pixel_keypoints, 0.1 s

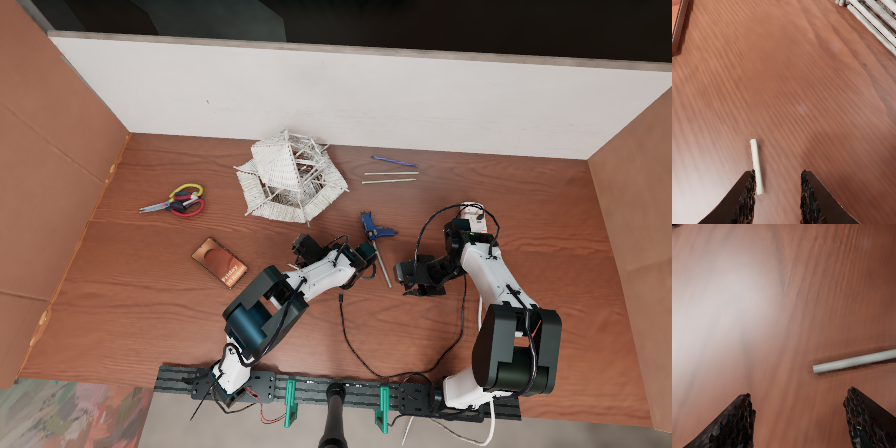R 183 160 836, -58 43 69, -18 -90 40, 45. L -95 103 893, -62 -13 77, 61 -70 37, 20. Camera 914, 0 -40 -92

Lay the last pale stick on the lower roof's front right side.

R606568500573611498566571502 L491579499470548496459568494
